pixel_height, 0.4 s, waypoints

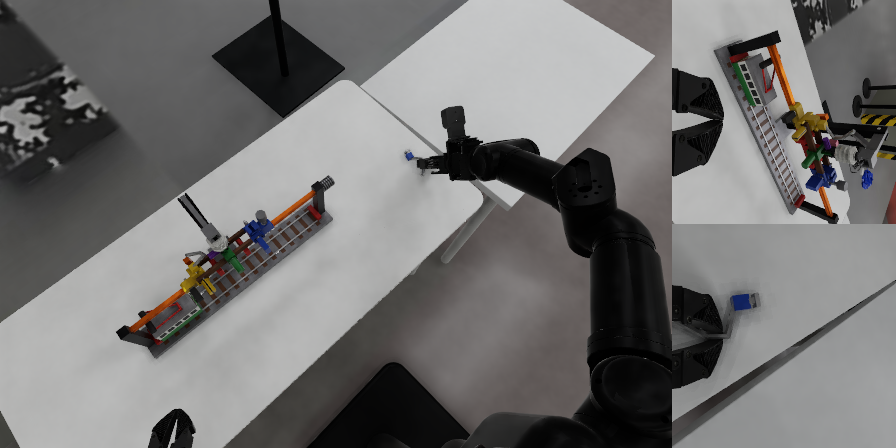R 260 1039 633, -23 83 51, 96 12 24, 6. L -273 784 -33, -11 57 81, 99 0 13, 0. Camera 1053, 0 92 39, 100 0 0

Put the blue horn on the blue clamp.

R426162018500500500494 L177419270500500500500
